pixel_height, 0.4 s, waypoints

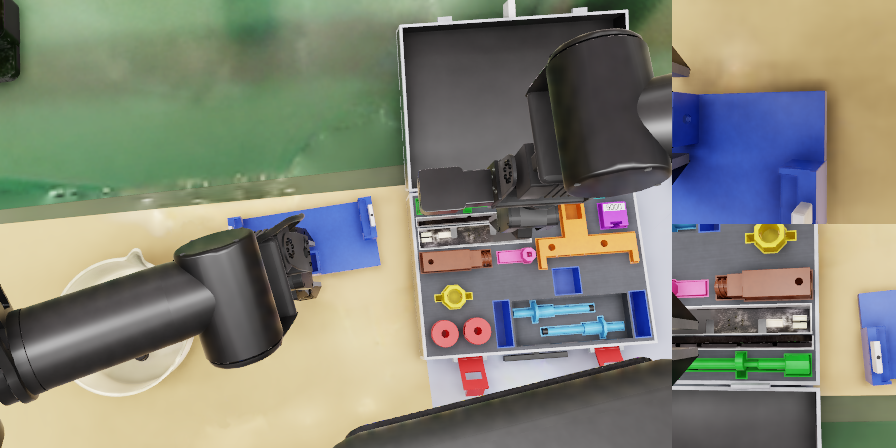R 210 778 139, 0 100 0, -6 0 100, 13. L -41 880 78, 26 97 4, -16 1 99, 52. Camera 904, 0 99 15, 100 0 0

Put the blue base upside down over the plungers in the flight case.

R501211126501500499501 L307264024501501500448
